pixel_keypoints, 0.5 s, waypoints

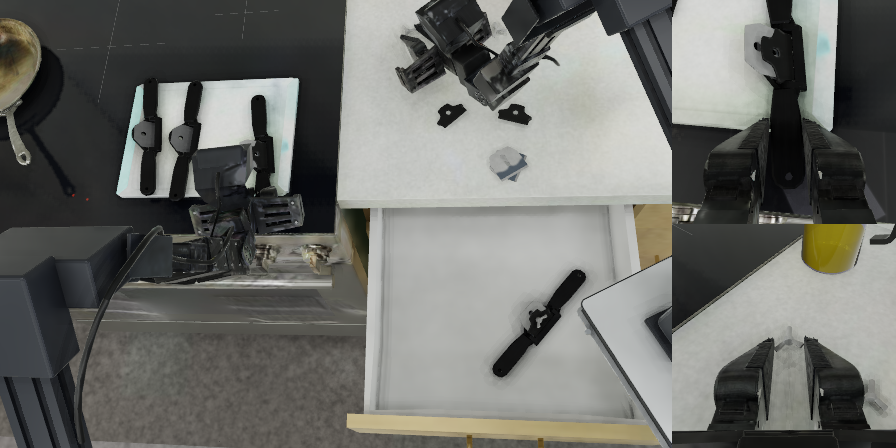R 118 -294 980, -45 -57 69, 81 -58 5, 22. L -109 -47 929, 7 -44 89, 99 -10 -13, 24. Camera 850, -16 -35 -92

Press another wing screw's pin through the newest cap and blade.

R549254406511277446524243444 L410506500437449501416453499
